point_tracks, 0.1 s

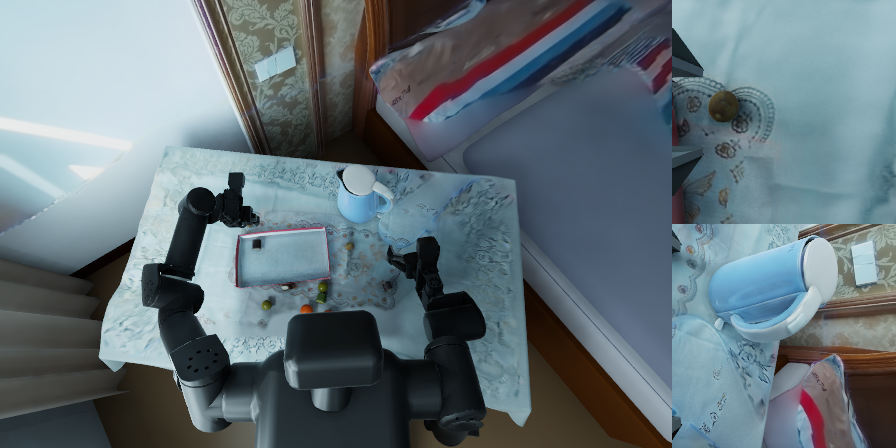R 212 53 1040, -14 -59 80, 99 -15 6, 107. L -310 -5 1236, 1 22 97, 100 -2 0, 53. Camera 1219, -1 -34 -94
0: (421.4, 270.2, 0.945)
1: (386.8, 245.5, 1.037)
2: (428.7, 238.7, 1.044)
10: (237.7, 214.0, 1.119)
11: (257.6, 222.3, 1.235)
12: (236.9, 222.8, 1.236)

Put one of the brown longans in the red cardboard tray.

10: (237.1, 212.2, 1.122)
11: (257.1, 220.9, 1.239)
12: (236.4, 221.4, 1.239)
